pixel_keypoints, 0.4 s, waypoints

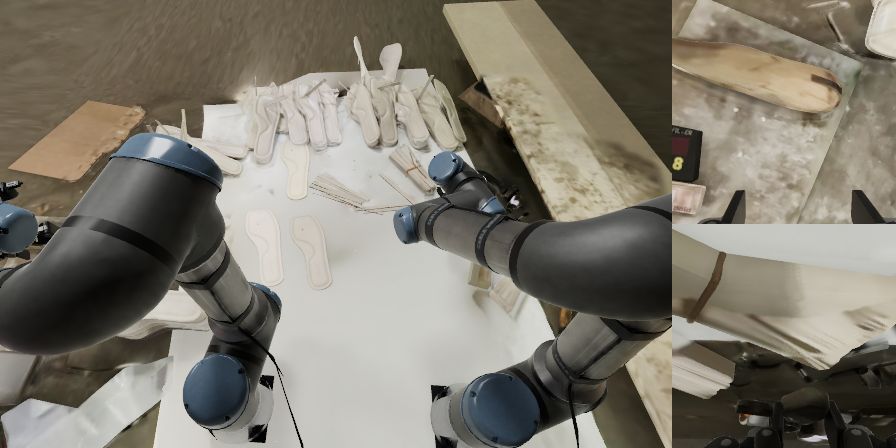R 447 -42 1026, 68 26 68, -21 -82 52, 31. L -668 59 855, -6 32 95, 93 -32 17, 73. Camera 929, 1 -54 -84

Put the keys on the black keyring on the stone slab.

R594467461609471496599462480 L248451549296478537262503534
